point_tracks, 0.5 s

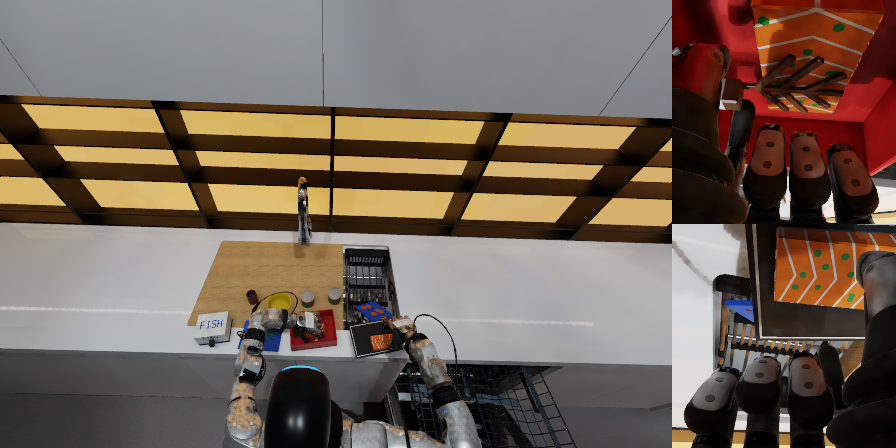R 174 364 858, -31 68 67, 11 72 -68, 50, tips -10 -64 143, -9 -129 145, 3 -82 91, 19 -84 92, 32 -91 85. L -77 397 920, 15 88 45, 96 -24 15, 31, tips -3 80 139, -3 125 140, 6 89 85, 19 95 84, 32 100 78. Camera 963, 3 -70 -71
0: (408.0, 320.3, 0.778)
1: (387.0, 325.7, 0.882)
2: (392.5, 347.8, 0.834)
3: (-0.010, -0.064, 0.143)
4: (-0.009, -0.129, 0.145)
5: (0.003, -0.082, 0.091)
6: (0.019, -0.084, 0.092)
7: (0.032, -0.091, 0.085)
10: (306.9, 313.2, 0.866)
11: (320.7, 336.2, 0.924)
12: (306.5, 340.6, 0.916)
13: (-0.003, 0.080, 0.139)
14: (-0.003, 0.125, 0.140)
15: (0.006, 0.089, 0.085)
16: (0.019, 0.095, 0.084)
17: (0.032, 0.100, 0.078)

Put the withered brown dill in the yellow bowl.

0: (408.1, 320.2, 0.778)
1: (386.9, 325.2, 0.884)
2: (392.7, 348.4, 0.833)
4: (-0.009, -0.128, 0.145)
10: (306.9, 314.0, 0.865)
11: (316.5, 338.1, 0.921)
12: (310.9, 339.8, 0.918)
13: (0.000, 0.090, 0.135)
14: (0.000, 0.115, 0.137)
